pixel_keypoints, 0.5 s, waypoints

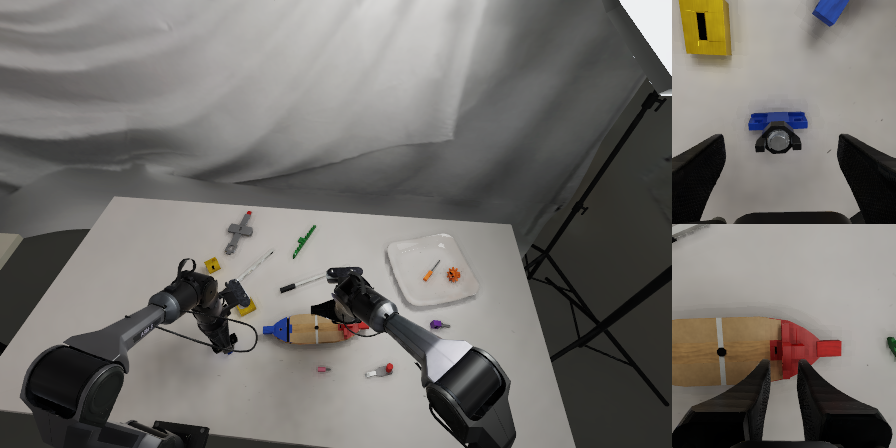R 23 224 873, -3 42 91, 100 -1 4, 20. L -279 264 863, -1 64 77, 57 63 -52, 86. Camera 919, 3 -64 -77

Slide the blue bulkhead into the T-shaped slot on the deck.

R512620500500636500519635500 L373631509394688510377641504
